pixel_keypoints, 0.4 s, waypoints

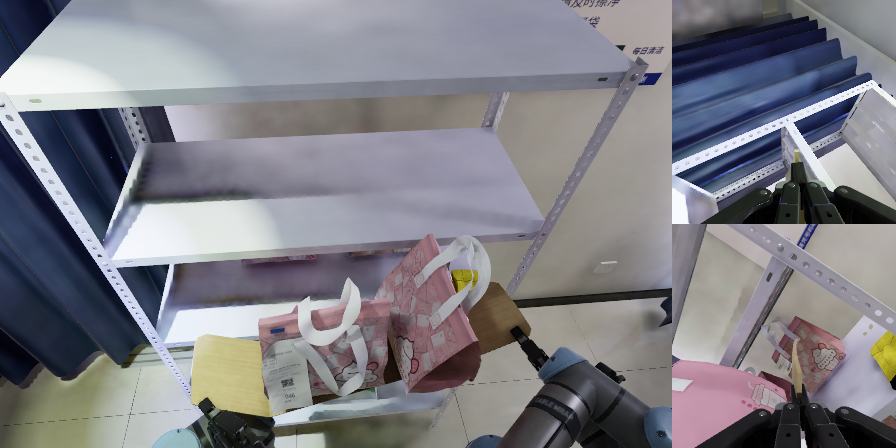R 388 233 883, -38 -66 65, 49 44 75, 3. L -249 348 792, -67 -72 18, 47 -60 -64, 2. Camera 1062, 0 -67 -74

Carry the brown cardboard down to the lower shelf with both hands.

R710747624673679615674681608 L436857588400791582396796576
